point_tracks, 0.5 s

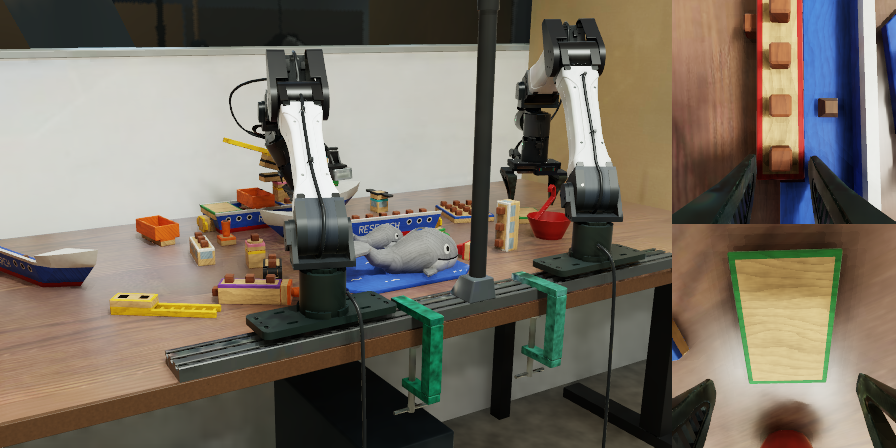R 438 -54 1568, 0 97 24, 100 -1 4, 87. L -27 -13 1429, 45 81 37, 38 20 -90, 34. Camera 379, 0 -97 -24
0: (534.7, 146.5, 1.539)
1: (507.5, 200.1, 1.566)
2: (554.9, 199.5, 1.570)
10: (294.8, 168.4, 1.384)
11: (327.6, 220.3, 1.404)
12: (318.0, 215.2, 1.453)

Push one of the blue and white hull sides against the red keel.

0: (534.7, 146.5, 1.539)
1: (507.6, 200.1, 1.566)
2: (554.8, 199.6, 1.570)
10: (294.6, 161.1, 1.379)
11: (327.7, 212.9, 1.402)
12: (318.1, 207.4, 1.451)
